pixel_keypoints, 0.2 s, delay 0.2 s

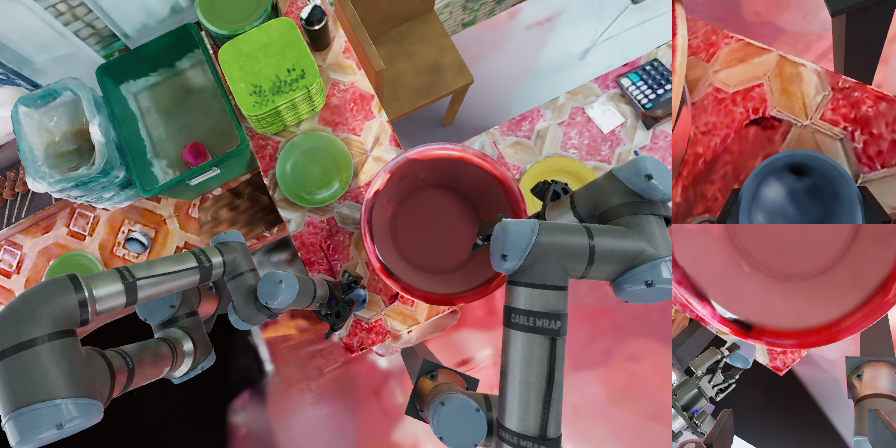R 309 72 797, -38 43 82, 84 54 11, 88. L 52 199 1064, 58 22 79, -51 85 15, 77. Camera 1382, -10 -15 -98

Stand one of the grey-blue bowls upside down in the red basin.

R652493636586512556617571547 L477627425518619408527605375
